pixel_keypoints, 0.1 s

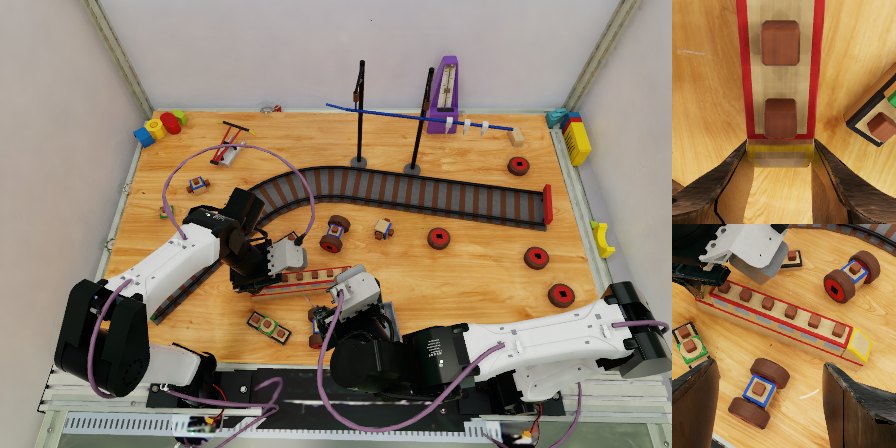R -1 127 753, -47 -58 67, 87 -43 23, 56. L -167 125 969, 35 45 82, 12 85 -51, 31. Camera 953, -2 -51 -86

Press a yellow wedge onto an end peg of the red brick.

R537699500478632499520598501 L391562504420609504420585499
